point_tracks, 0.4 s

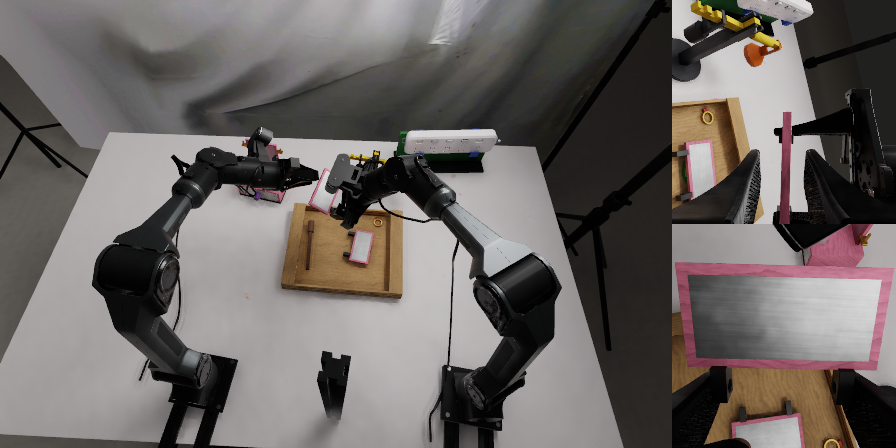R 13 -53 853, -49 18 85, 34 -86 38, 72. L -58 -103 829, 86 0 50, 49 -19 -85, 25. Camera 930, 0 -51 -86
0: (372.7, 186.4, 0.750)
1: (334.9, 218.0, 0.835)
2: (348.7, 183.9, 0.870)
10: (256.1, 173.4, 0.768)
11: (314.0, 173.7, 0.810)
12: (305.0, 179.8, 0.848)

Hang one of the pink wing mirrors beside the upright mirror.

0: (372.7, 186.3, 0.750)
1: (338.1, 210.1, 0.843)
2: (345.7, 191.3, 0.862)
10: (263.2, 173.5, 0.775)
11: (320.4, 173.6, 0.815)
12: (311.7, 179.5, 0.853)
